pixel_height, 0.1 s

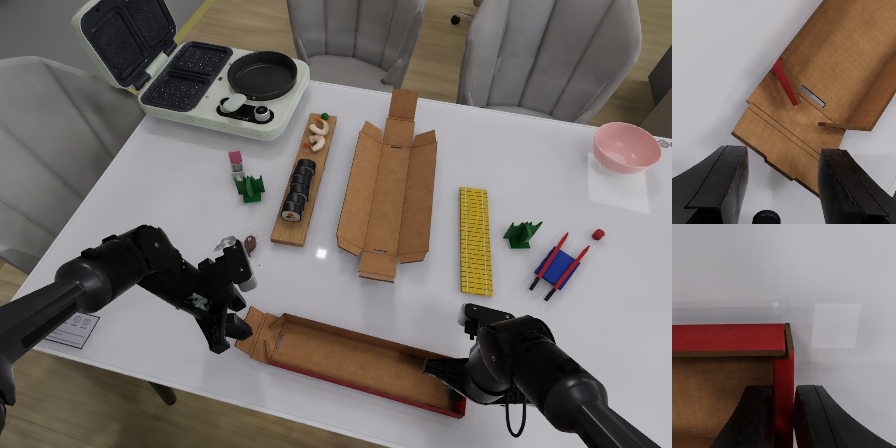R 193 670 139, 0 100 0, 96 0 -26, 9. L -151 627 239, 44 90 -5, 30 -20 -93, 32. Camera 695, 0 83 55, 100 0 0

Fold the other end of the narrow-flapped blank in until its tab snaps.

R463391025500500500491 L230316070482463493499
